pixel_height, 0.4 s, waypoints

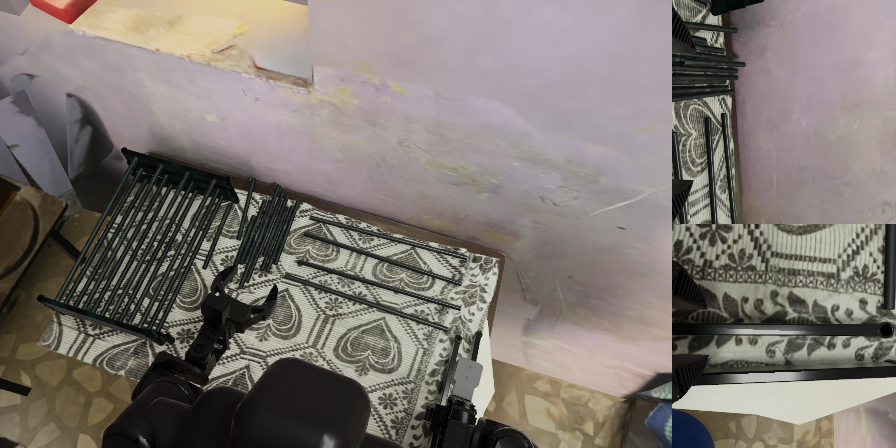R 233 1234 134, 6 98 20, 95 0 -31, 37. L -174 1148 436, 42 24 88, 90 1 -44, 94. Camera 1303, 0 90 44, 100 0 0

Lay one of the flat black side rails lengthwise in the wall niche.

R440419039500500500499 L263271159507506508500
